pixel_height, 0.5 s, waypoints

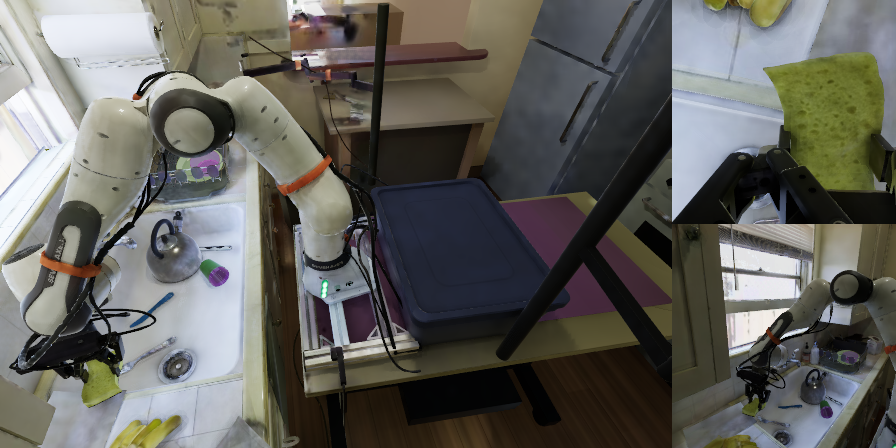R -551 797 318, 11 95 -28, -94 1 -35, 57. Camera 865, 0 69 73, 100 0 0

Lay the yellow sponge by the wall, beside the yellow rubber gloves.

R065418066501494501460
